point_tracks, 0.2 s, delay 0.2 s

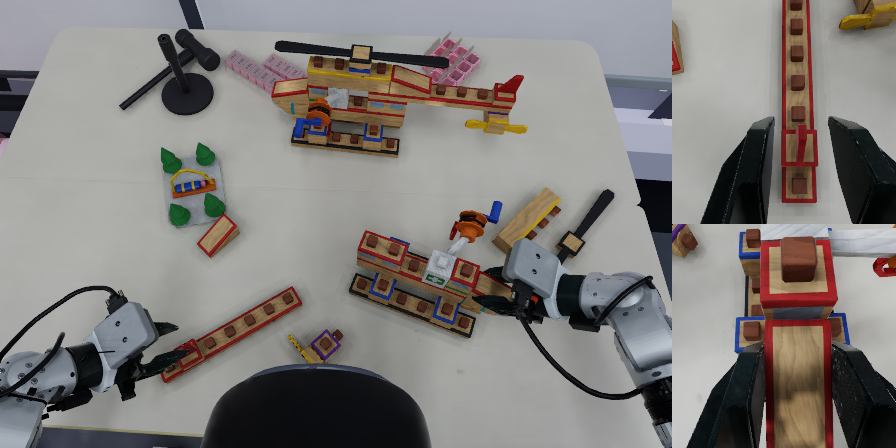R 198 85 616, -67 2 74, 40 -83 39, 31. L -207 151 593, 60 -4 80, 51 78 -35, 31. Camera 700, 0 -42 -91
0: (579.9, 296.2, 0.528)
1: (478.9, 304.6, 0.606)
2: (489.6, 270.7, 0.626)
10: (76.7, 368.5, 0.497)
11: (182.8, 358.9, 0.584)
12: (167.3, 324.5, 0.602)

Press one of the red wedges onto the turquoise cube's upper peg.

0: (581.5, 297.0, 0.528)
1: (485.0, 295.7, 0.615)
2: (489.3, 282.6, 0.623)
10: (76.7, 368.7, 0.497)
11: (182.6, 358.6, 0.584)
12: (167.4, 324.8, 0.602)
